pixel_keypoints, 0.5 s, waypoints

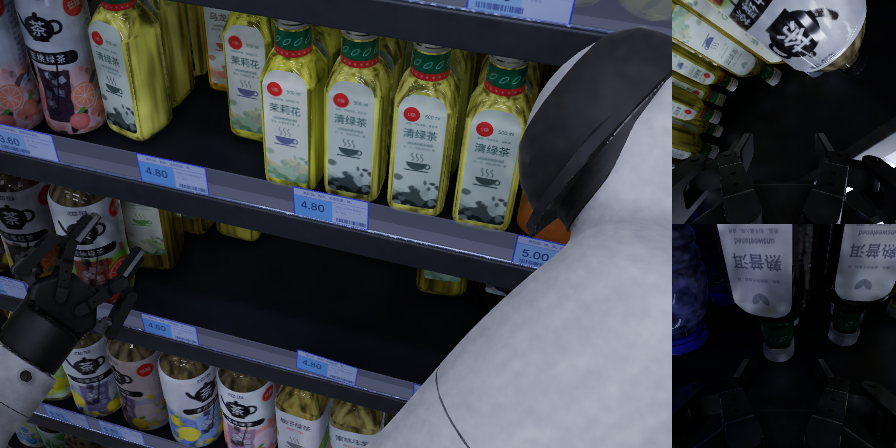R 259 9 907, 46 -82 34, -87 -35 34, 56. L -255 20 947, 53 -80 30, -65 -60 -46, 55. Camera 809, 0 -72 -70

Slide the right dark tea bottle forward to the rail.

R694657507773537504703498508 L247674477244506498313540489
